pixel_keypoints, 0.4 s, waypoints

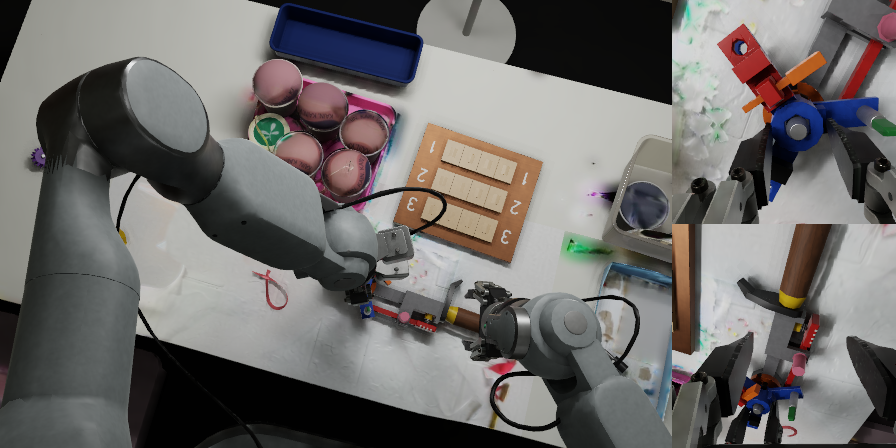R 191 139 1207, -21 7 98, -7 99 -9, 63. L 34 90 1282, 8 21 97, 17 96 -22, 35. Camera 1317, 0 -22 -97

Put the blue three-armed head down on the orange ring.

R663648500632597500628686500 L517570506522597509521579502
